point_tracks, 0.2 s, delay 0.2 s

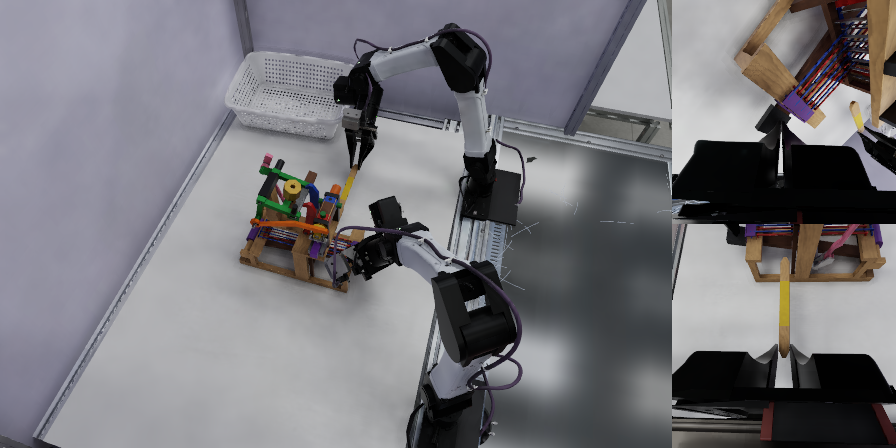R 51 -157 1306, -26 97 -5, -95 -24 18, 15. L 72 74 1172, -45 25 86, -43 -90 4, 0. Camera 1074, -1 -57 -82
0: (367.2, 119.6, 1.312)
1: (362.1, 165.1, 1.303)
2: (349.1, 162.1, 1.309)
10: (395.2, 244.6, 1.069)
11: (365.0, 251.8, 1.172)
12: (368.7, 259.5, 1.172)

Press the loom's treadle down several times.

0: (367.2, 119.7, 1.312)
1: (359.3, 164.5, 1.304)
2: (352.0, 162.8, 1.308)
10: (394.2, 251.8, 1.090)
11: (366.0, 262.8, 1.193)
12: (369.9, 270.4, 1.190)
